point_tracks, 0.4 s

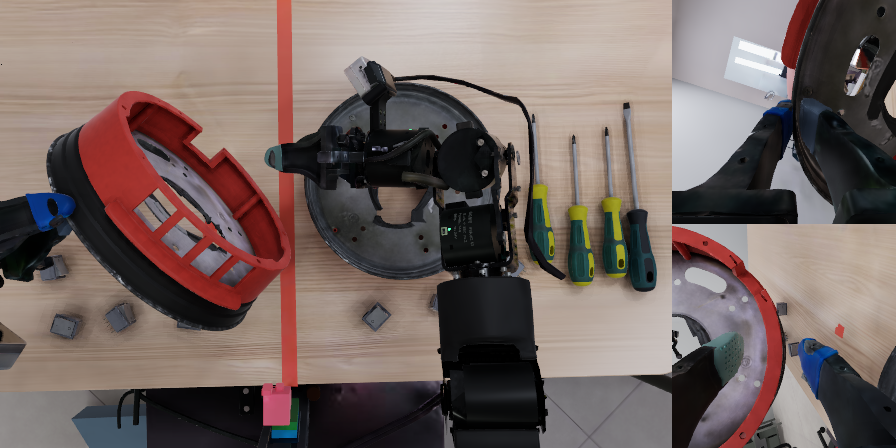R -55 -70 647, -93 -4 38, 38 -8 92, 38. L -209 -13 475, 92 -39 -11, 20 21 96, 4. Camera 808, 4 0 -100
0: (392.5, 158.6, 0.601)
1: (271.1, 157.6, 0.620)
2: (296.2, 158.9, 0.673)
10: (-61.5, 264.9, 0.488)
11: (77.5, 210.3, 0.487)
12: (58.8, 203.2, 0.464)

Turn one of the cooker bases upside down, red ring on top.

0: (361.3, 184.1, 0.620)
1: (243.6, 186.2, 0.635)
2: (268.7, 186.0, 0.689)
10: (-61.3, 265.1, 0.488)
11: (76.2, 209.8, 0.485)
12: (60.2, 203.7, 0.466)
